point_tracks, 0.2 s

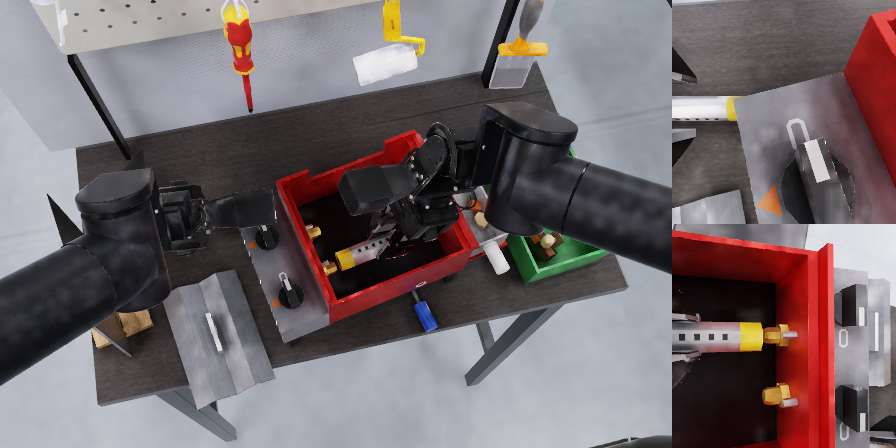R 65 23 912, -38 51 77, -39 -85 36, 24. L -192 -7 953, 3 0 100, 12 99 -1, 33. Camera 953, 0 -39 -92
0: (429.1, 192.1, 0.820)
1: (391.7, 255.5, 0.904)
2: (378.0, 227.0, 0.920)
10: (173.6, 217.9, 0.833)
11: (199.3, 237.9, 0.953)
12: (194.7, 199.6, 0.953)

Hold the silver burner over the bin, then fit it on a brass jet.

0: (426.0, 196.0, 0.824)
1: (385.5, 251.0, 0.914)
2: (379.3, 238.1, 0.921)
10: (173.4, 217.8, 0.833)
11: (199.2, 237.7, 0.953)
12: (194.6, 199.7, 0.953)
